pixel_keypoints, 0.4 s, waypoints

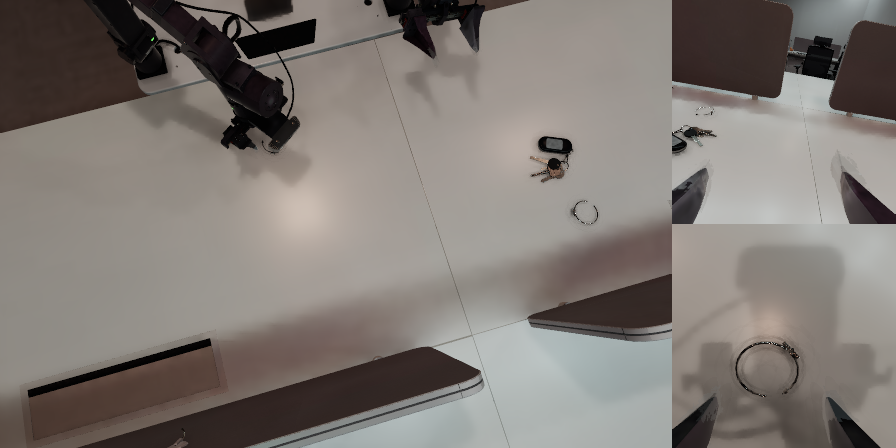R -151 -194 834, 15 31 94, -62 77 -15, 70. L 224 -332 746, 30 94 -18, -94 25 -23, 88. Camera 829, 0 -19 -98

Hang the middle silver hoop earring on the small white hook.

R417324535448351530424393532
